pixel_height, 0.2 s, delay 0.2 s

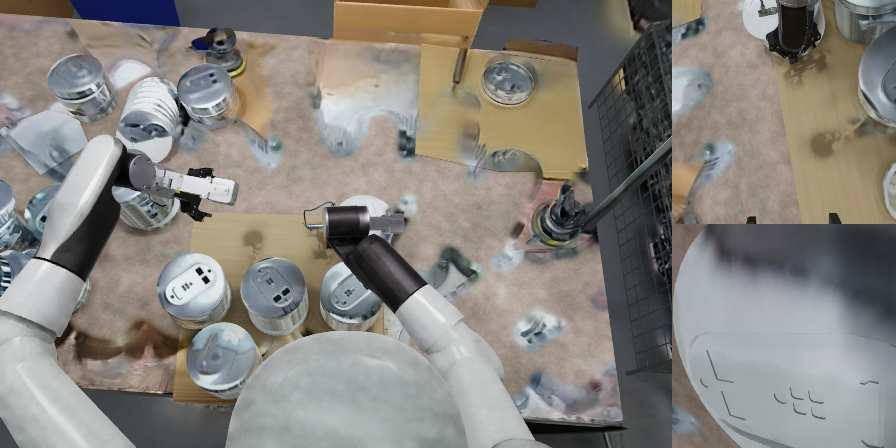R 5 1172 488, -12 94 32, 6 32 -94, 0. L -243 1015 497, 36 90 25, -17 33 -93, 69. Camera 1204, 2 92 40, 100 -2 0

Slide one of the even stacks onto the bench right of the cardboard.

R350227030500505498500 L208196189500500500501
